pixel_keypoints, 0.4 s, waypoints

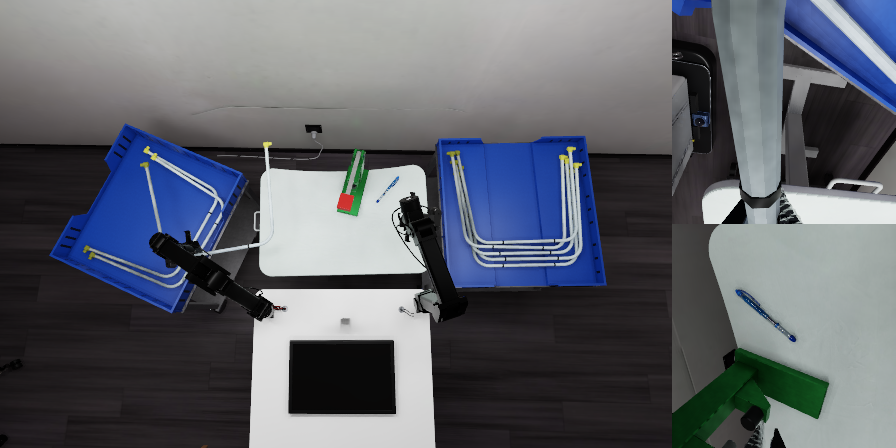R 250 -41 1459, 0 -25 97, -9 96 25, 5. L -525 119 1594, 26 14 96, -17 -97 19, 13. Camera 1712, -2 -20 -98

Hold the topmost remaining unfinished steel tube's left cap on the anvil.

R611500526606485526605500525 L329542509346536509349541511
